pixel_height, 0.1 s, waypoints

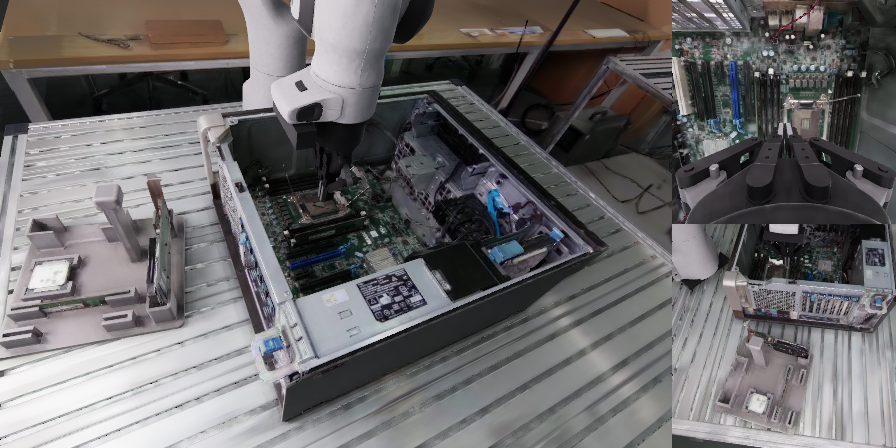R 42 391 409, 0 100 0, -41 0 91, 2. Camera 492, 11 75 65, 99 -15 0

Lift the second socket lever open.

R321203075500500500499
